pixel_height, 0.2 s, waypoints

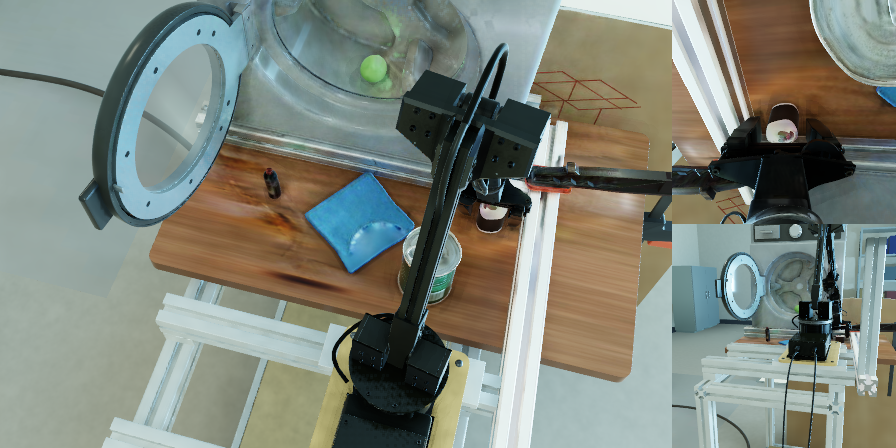R 192 832 507, 22 96 17, -93 15 34, 49. Camera 864, 0 86 50, 100 1 0

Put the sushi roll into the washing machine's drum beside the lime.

R489210025500498500501
